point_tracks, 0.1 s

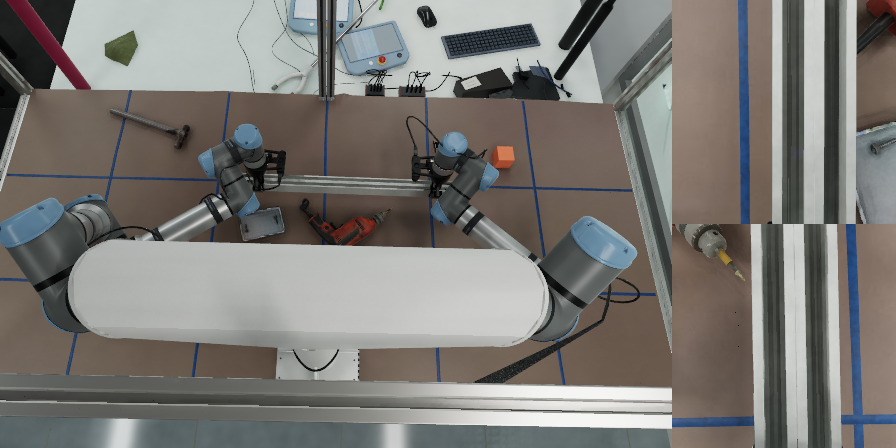R 337 -122 1654, -2 36 93, 4 -93 36, 43. L -261 -144 1651, -1 37 93, -3 93 -37, 44. Camera 1598, 2 -36 -93
0: (439.2, 173.8, 1.542)
1: (431.9, 197.7, 1.643)
2: (431.2, 181.4, 1.666)
10: (257.0, 166.8, 1.540)
11: (261.1, 191.3, 1.640)
12: (262.7, 175.1, 1.663)

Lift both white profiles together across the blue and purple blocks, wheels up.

0: (438.5, 179.6, 1.531)
1: (431.1, 198.1, 1.639)
2: (430.8, 191.9, 1.647)
10: (254.9, 172.5, 1.528)
11: (259.5, 191.6, 1.636)
12: (260.2, 185.6, 1.644)
